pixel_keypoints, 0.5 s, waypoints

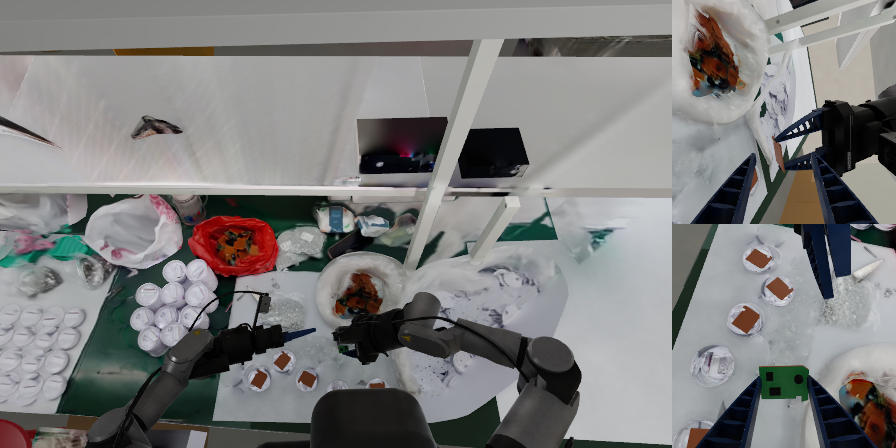R 25 322 1145, -59 39 71, -13 -91 39, 40. L -71 286 1131, 94 -14 32, 26 -31 -91, 47. Camera 1299, -1 -47 -88

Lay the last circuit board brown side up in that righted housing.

R552656500511676479511648476 L442673494488652483486659483
